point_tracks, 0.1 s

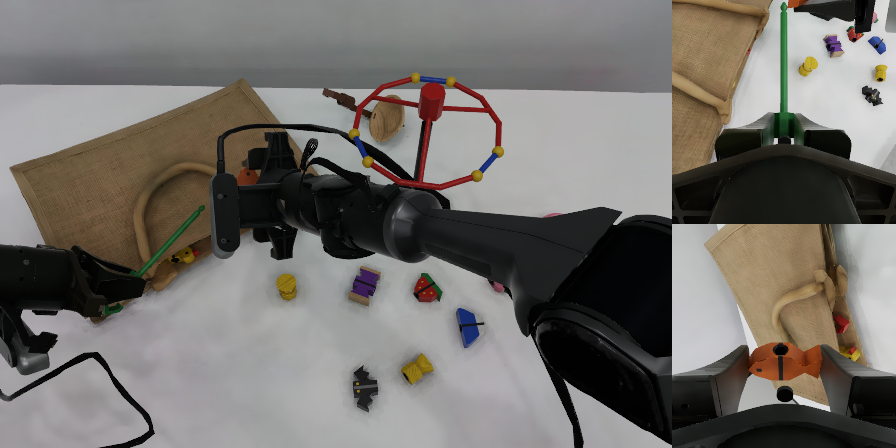R -102 -43 690, -51 -16 84, 2 98 20, 56. L -238 68 635, 64 15 75, 69 33 -65, 18. Camera 698, -2 -54 -84
0: (297.5, 201.6, 0.589)
1: (252.0, 158.6, 0.683)
2: (255.3, 219.3, 0.698)
10: (14.9, 275.3, 0.544)
11: (135.2, 290.2, 0.622)
12: (120.7, 277.1, 0.647)

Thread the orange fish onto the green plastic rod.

0: (298.0, 193.3, 0.593)
1: (241.7, 167.7, 0.681)
2: (248.4, 195.3, 0.693)
10: (14.8, 275.2, 0.544)
11: (131.9, 287.2, 0.628)
12: (123.9, 279.9, 0.641)
